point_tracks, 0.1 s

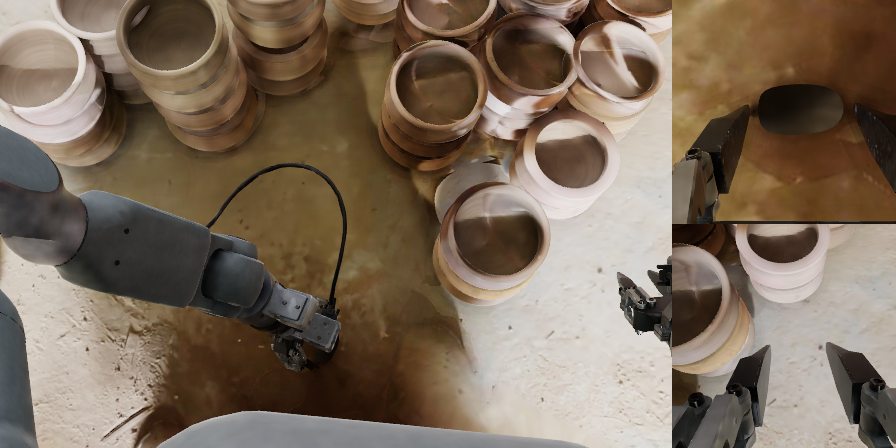R 375 66 967, -5 -35 94, 100 -7 2, 38. L -18 186 1186, 40 41 82, -37 89 -27, 66. Camera 1197, 0 -30 -96
0: (681.0, 322.0, 0.855)
1: (613.6, 278.6, 0.967)
2: (659.7, 275.3, 0.968)
10: (288.7, 320.8, 1.088)
11: (313.4, 371.8, 1.174)
12: (334.5, 319.3, 1.197)

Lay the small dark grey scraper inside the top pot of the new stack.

0: (680.9, 322.0, 0.855)
1: (613.4, 278.6, 0.967)
2: (659.8, 275.3, 0.968)
10: (289.0, 321.0, 1.088)
11: (313.7, 372.1, 1.175)
12: (335.1, 319.4, 1.198)
